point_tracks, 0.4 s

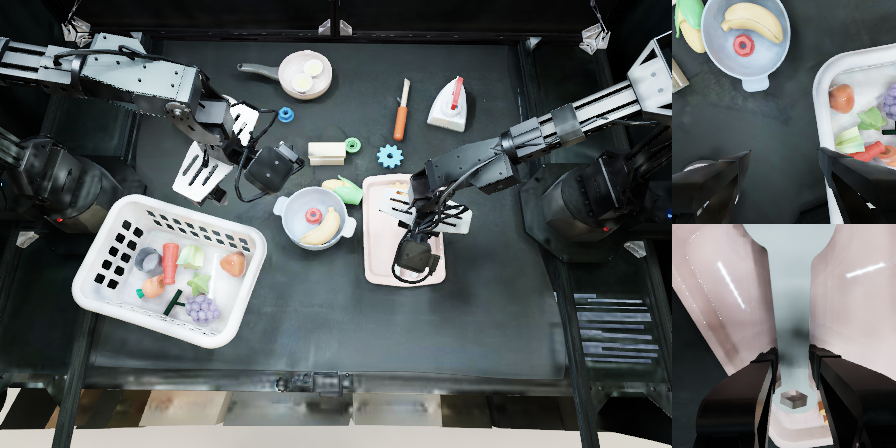R 153 7 812, 1 35 94, -95 -29 11, 19. L -161 -66 666, 3 36 93, -46 83 -31, 53. Camera 784, 0 -35 -94
0: (429.0, 203.2, 0.699)
1: (426.5, 230.9, 0.810)
2: (406.6, 225.0, 0.814)
10: (209.4, 139.5, 0.554)
11: (219.8, 200.8, 0.655)
12: (244.9, 163.0, 0.677)

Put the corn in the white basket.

0: (428.8, 203.6, 0.700)
1: (430.6, 232.5, 0.809)
2: (402.9, 224.4, 0.815)
10: (216.8, 141.6, 0.566)
11: (223.6, 201.4, 0.666)
12: (248.3, 163.4, 0.690)
